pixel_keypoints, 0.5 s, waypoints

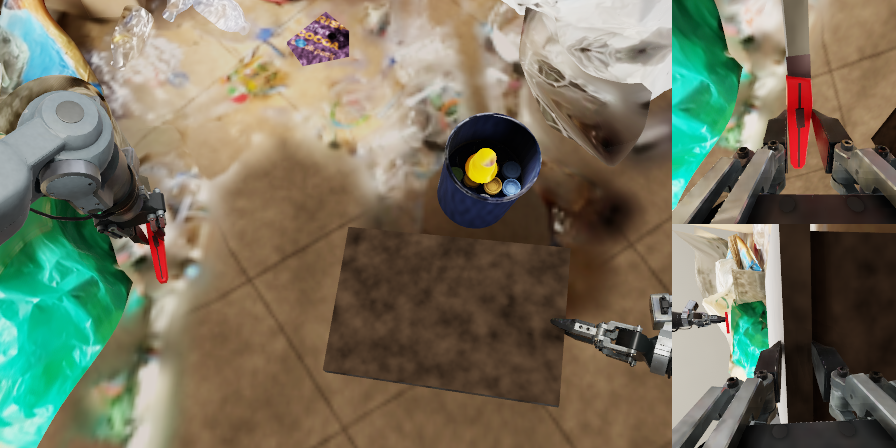R 323 146 1021, -86 -22 46, 37 35 86, 25. L -258 21 1004, 7 37 93, 97 -25 3, 21. Camera 1192, 0 -32 -95

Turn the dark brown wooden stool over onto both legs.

R813707568731666565731670544 L314481496348527496334533496
